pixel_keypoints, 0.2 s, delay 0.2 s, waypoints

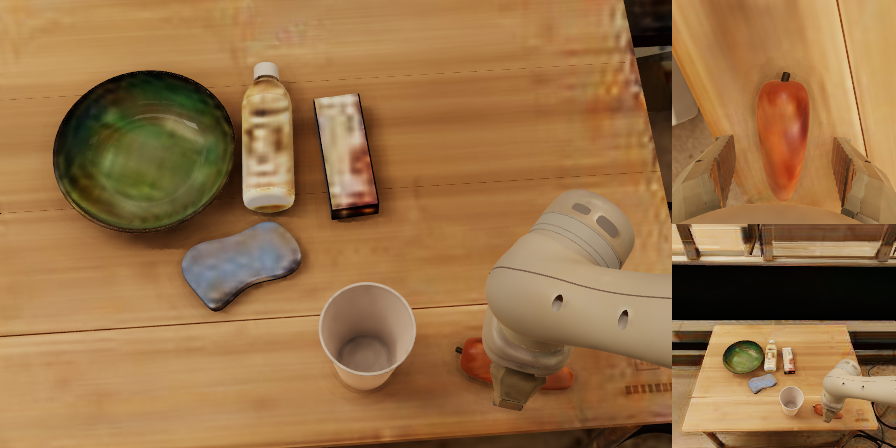R 186 141 1069, 0 39 92, 23 -89 38, 103. Camera 1069, 0 -39 -92

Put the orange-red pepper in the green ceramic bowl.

R698655506668790506687630505
